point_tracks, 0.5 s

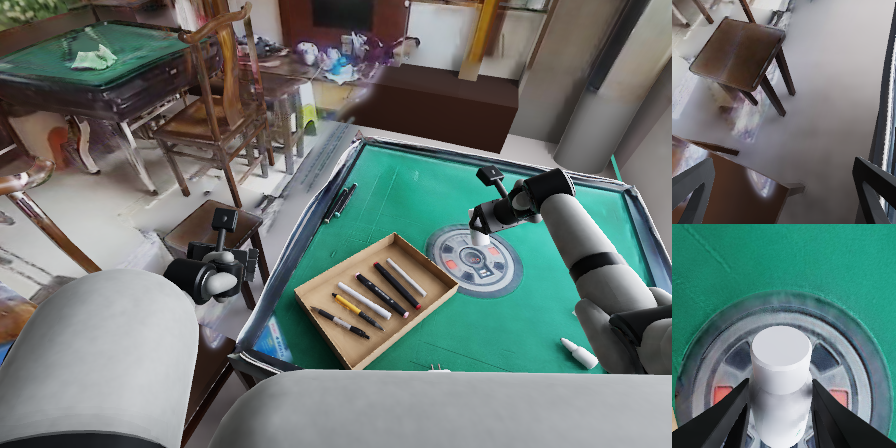R 347 -2 800, -20 25 95, 94 -23 26, 37. L -239 72 737, -12 -7 99, 98 14 13, 89. Base. Camera 677, -1 -70 -72
0: (515.1, 208.3, 0.686)
1: (470.0, 226.0, 0.793)
2: (489.5, 220.5, 0.807)
10: (215.6, 267.3, 0.618)
11: (253.4, 259.7, 0.744)
12: (202.9, 253.6, 0.730)
base: (0.000, 0.000, 0.000)

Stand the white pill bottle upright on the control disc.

0: (513.3, 208.5, 0.686)
1: (474.3, 224.4, 0.797)
2: (481.1, 222.5, 0.802)
10: (215.6, 267.4, 0.618)
11: (253.4, 259.7, 0.744)
12: (202.9, 253.7, 0.730)
